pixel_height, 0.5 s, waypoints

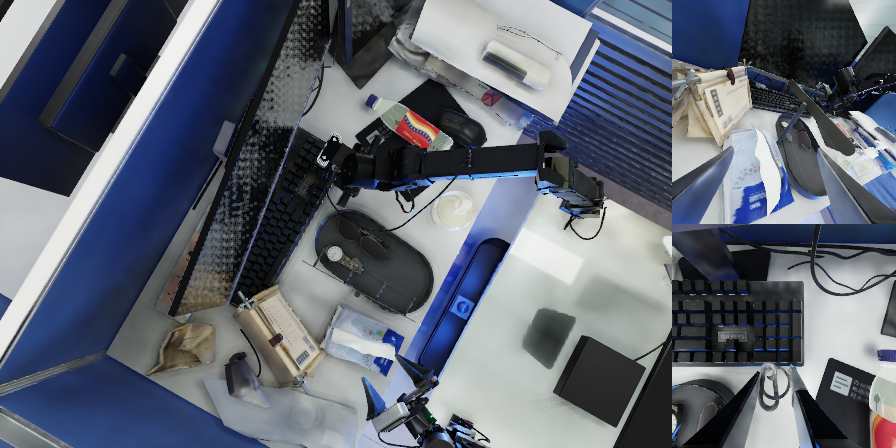R 27 1166 237, -47 84 27, 49 0 87, 32. L 104 1096 -193, -61 12 79, 68 -43 59, 88. Camera 1252, 1 100 10, 100 -1 0

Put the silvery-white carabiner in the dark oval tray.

R388236087494446497468
